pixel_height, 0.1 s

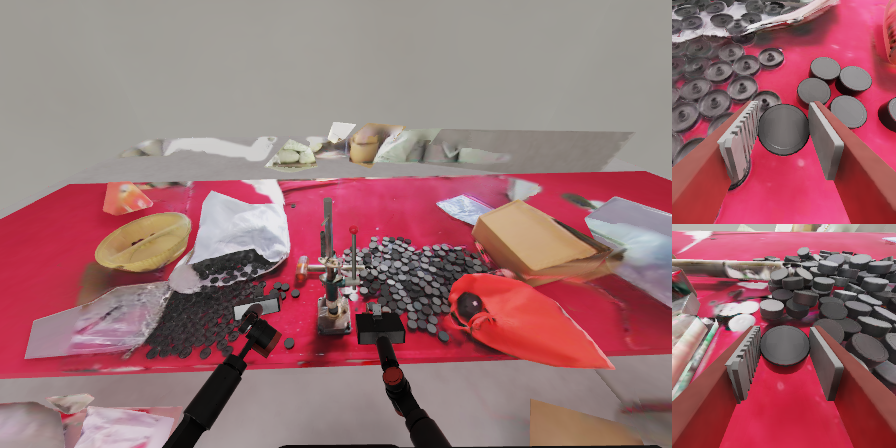R 124 737 478, -2 41 91, 100 0 2, 33. L -278 736 516, -17 67 72, 97 0 23, 33. Base. Camera 783, -1 60 80, 100 1 0

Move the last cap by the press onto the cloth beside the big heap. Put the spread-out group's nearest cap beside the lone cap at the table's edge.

R372308046500499501489 L264298047500500500493 B500500500
